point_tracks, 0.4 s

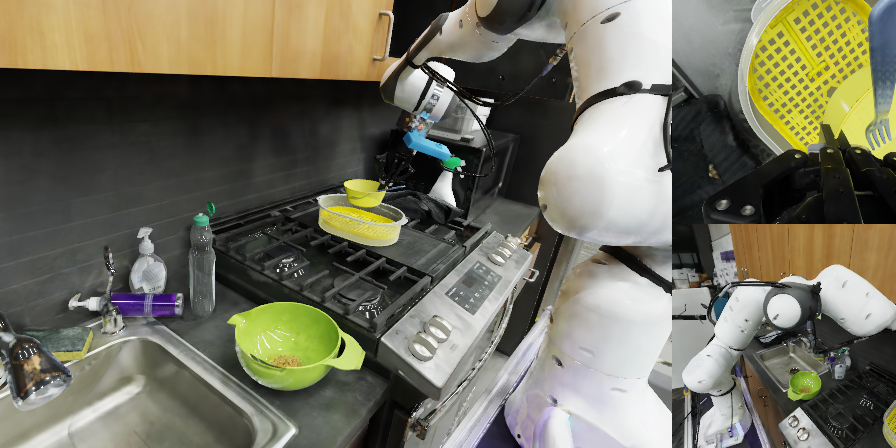R 130 -100 1134, -39 85 36, -85 -18 -50, 3. Camera 522, 11 -92 -38
0: (401.7, 149.1, 1.091)
1: (385.7, 189.3, 1.140)
2: (379.2, 187.4, 1.128)

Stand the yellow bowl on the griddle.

0: (431.9, 153.9, 1.058)
1: (412.9, 194.6, 1.106)
2: (407.5, 193.0, 1.096)
